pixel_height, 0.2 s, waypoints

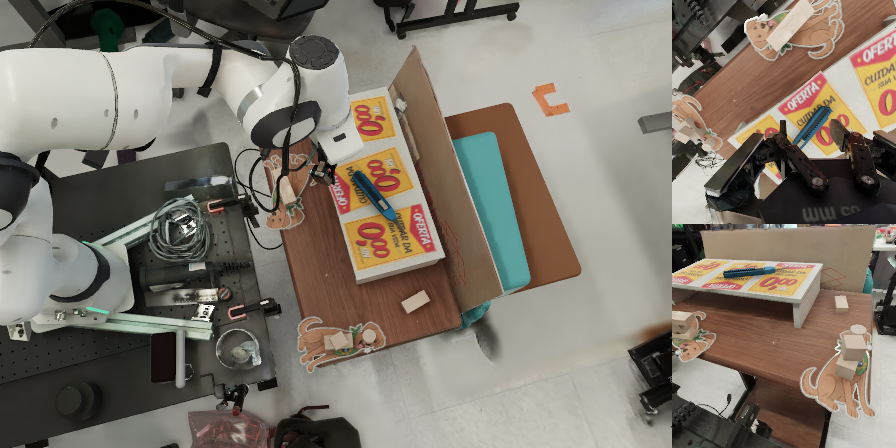R 7 950 423, 9 99 -8, 36 4 93, 56. Camera 1159, 1 95 30, 100 -1 0

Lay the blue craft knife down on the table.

R371182172510551507499
